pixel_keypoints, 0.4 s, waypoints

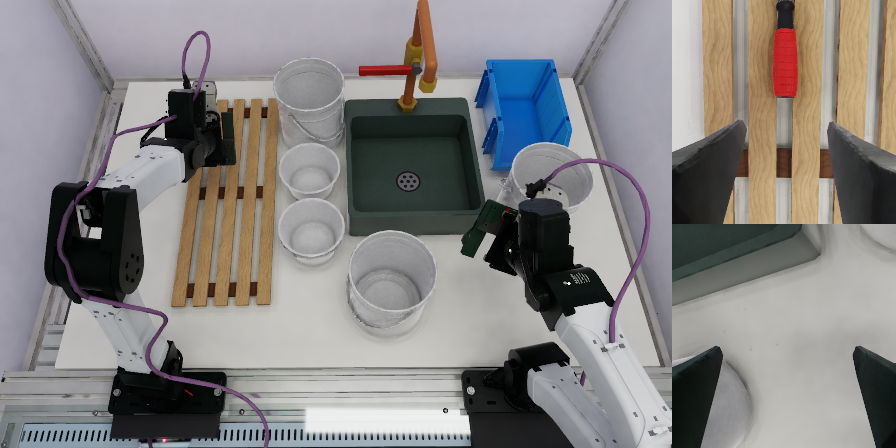R 273 35 905, -4 -36 93, 93 33 17, 87. L -247 -150 1056, 0 -32 95, 100 -2 0, 52. Camera 943, -1 -48 -88

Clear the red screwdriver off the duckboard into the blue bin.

R678575500 L375425560405397549369397549
